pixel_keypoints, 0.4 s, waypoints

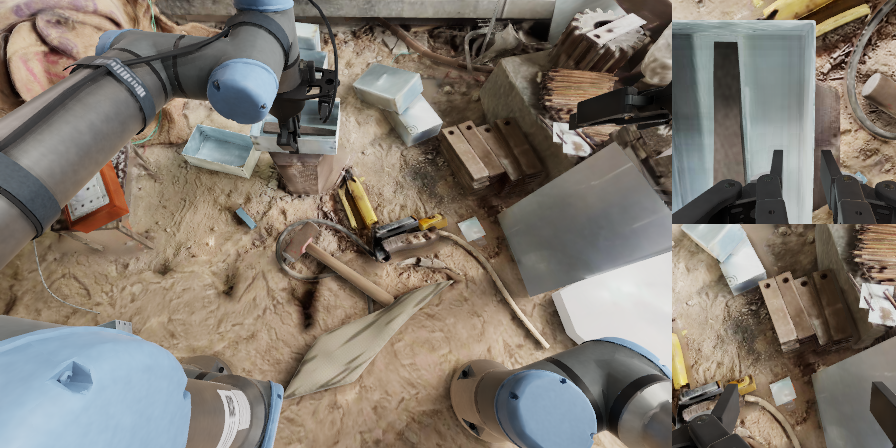R 367 -138 425, 1 -9 100, 100 0 -1, 87. L -90 -175 677, 3 40 92, -8 92 -40, 28. Camera 761, -2 -40 -92

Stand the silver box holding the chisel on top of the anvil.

L449313485457393485461362489
